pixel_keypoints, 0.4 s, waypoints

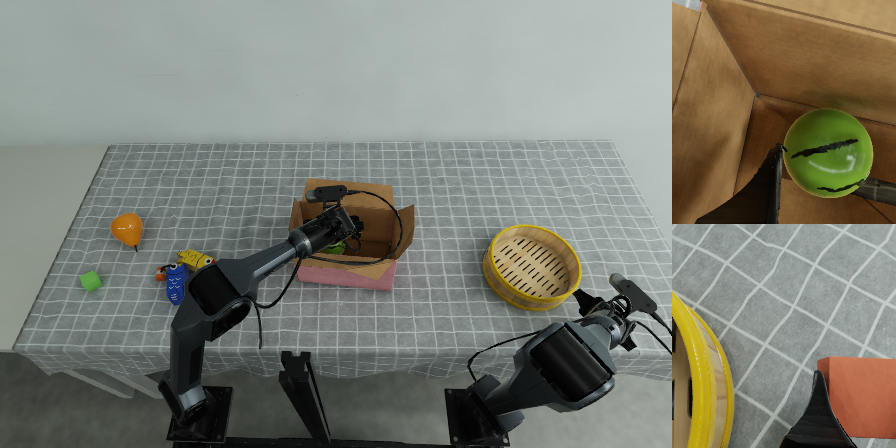R 603 213 888, 56 20 80, 47 72 -51, 35. L -12 17 982, -5 11 99, 99 -9 6, 82. Camera 939, -2 -57 -82

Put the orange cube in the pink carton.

R751612419746588424765609432 L489479391514476399473484412
